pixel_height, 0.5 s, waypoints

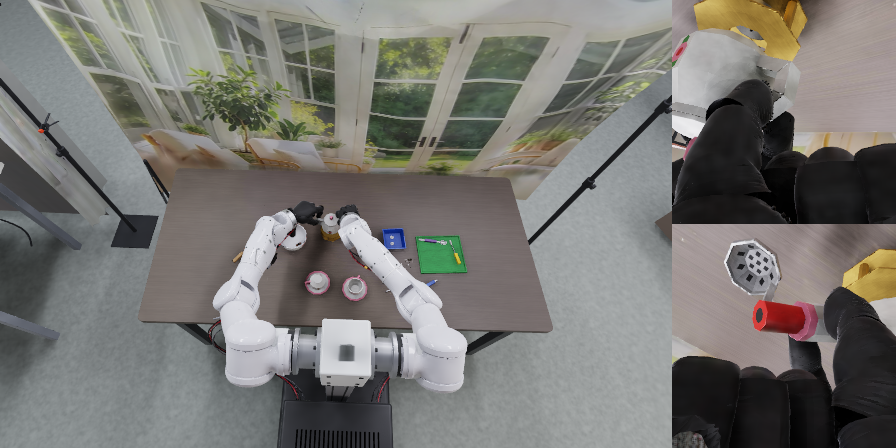R 69 1303 739, -27 96 4, -14 0 -99, 16, tips 15 -126 193, 16 -157 188, -3 -123 118, 10 -123 107, 24 -121 99. L -42 1299 754, 70 71 -10, 15 0 99, 7, tips -12 130 192, -16 148 189, -28 122 116, -12 121 111, 6 120 103. Camera 1408, 2 87 49, 100 -2 0

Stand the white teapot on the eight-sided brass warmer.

R347221106501500500484t500499500i500500500 L320218109501499500493t500501500
